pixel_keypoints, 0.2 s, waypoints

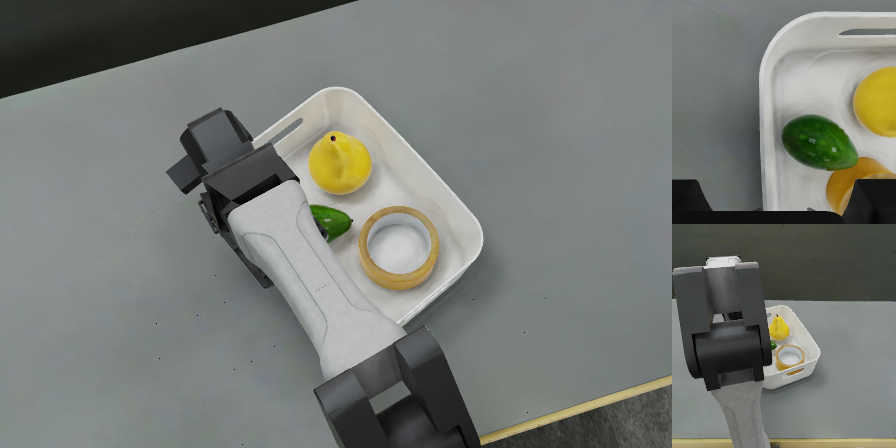R -41 45 994, 5 15 99, 77 -63 5, 37. Camera 1040, 0 -33 -94

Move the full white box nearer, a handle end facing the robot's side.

R444532434430570443475516443
